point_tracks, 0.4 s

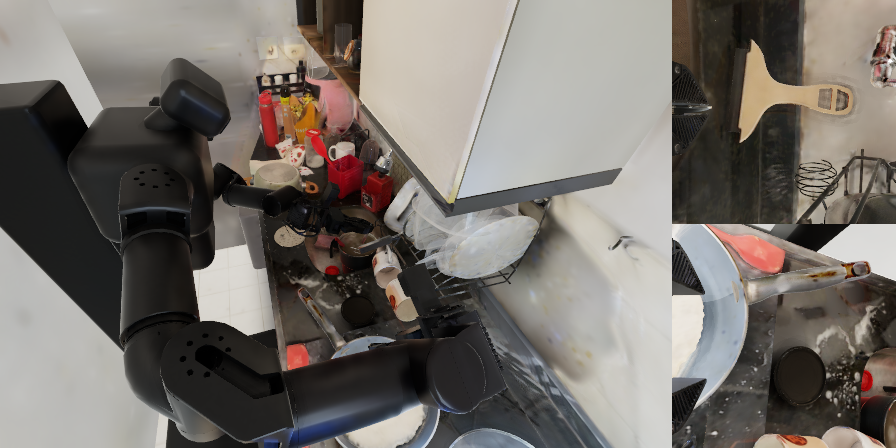R 108 253 664, -31 36 88, 90 -20 40, 63. L 116 13 1101, 91 18 37, 19 61 -77, 7. Camera 837, 0 -74 -67
0: (418.0, 342.6, 0.558)
1: (370.4, 351.0, 0.647)
2: (402.9, 337.3, 0.680)
10: (338.1, 221.2, 1.056)
11: (370.2, 230.0, 1.091)
12: (368.1, 225.3, 1.111)

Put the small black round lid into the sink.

0: (418.1, 342.7, 0.558)
1: (370.3, 351.1, 0.647)
2: (403.2, 337.3, 0.680)
10: (331.6, 218.1, 1.040)
11: (365.4, 230.2, 1.063)
12: (361.4, 220.3, 1.106)
